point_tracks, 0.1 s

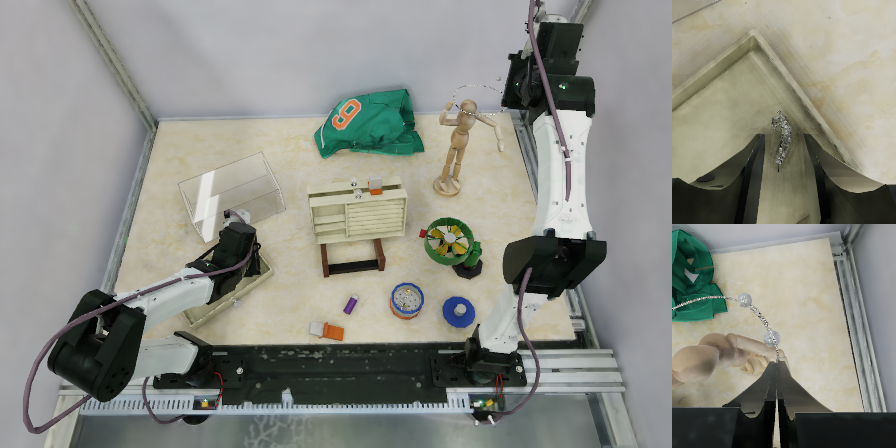R 359 -264 828, 15 -44 89, 99 12 -11, 1. L -220 89 1028, -1 -25 97, 100 -5 -1, 28. Camera 952, -3 -50 -87
0: (528.5, 104.8, 0.722)
1: (507.5, 93.8, 0.830)
2: (518.0, 94.7, 0.827)
10: (238.0, 277.3, 0.912)
11: (258.1, 258.9, 1.028)
12: (239.3, 259.9, 1.028)

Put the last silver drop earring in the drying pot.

0: (523.6, 109.9, 0.745)
1: (502.7, 103.2, 0.856)
2: (512.5, 104.1, 0.854)
10: (238.4, 277.6, 0.914)
11: (257.9, 259.1, 1.030)
12: (239.1, 260.2, 1.030)
